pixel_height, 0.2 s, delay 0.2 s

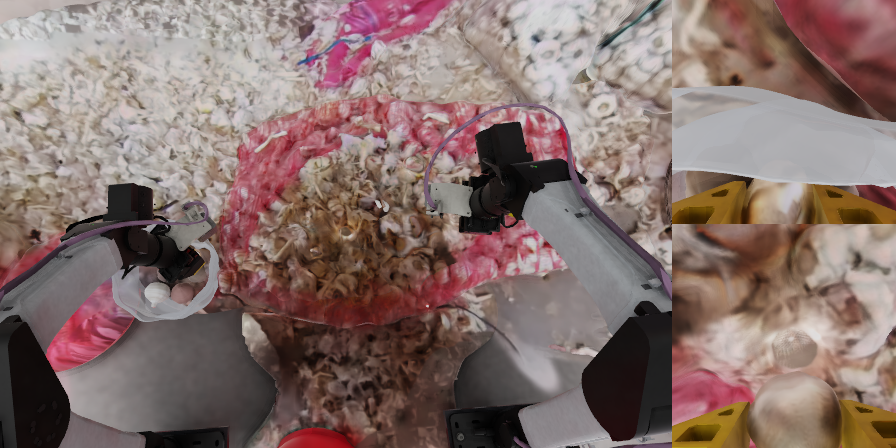R 258 657 268, 1 97 24, 10 -24 97, 40. L -299 731 197, 18 97 18, 72 0 -69, 28. Camera 789, 0 94 34, 100 0 0

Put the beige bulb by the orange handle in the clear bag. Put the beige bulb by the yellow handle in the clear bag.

R462207136503501502460 L192256058500501499512
